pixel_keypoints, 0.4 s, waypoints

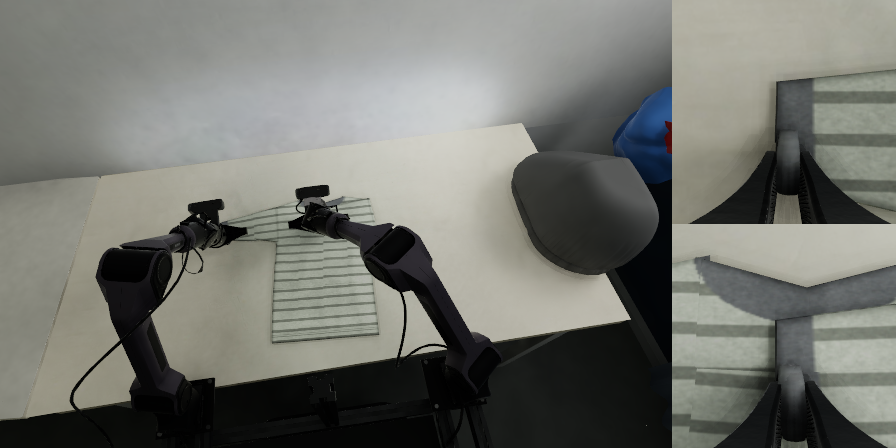R -48 -7 1108, -1 2 100, 99 -13 1, 12. L -326 35 1093, -7 5 100, 98 -16 7, 12. Camera 968, -2 -51 -86

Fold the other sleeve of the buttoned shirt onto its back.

R481492493479493494486491494 L376516500391517500384518500
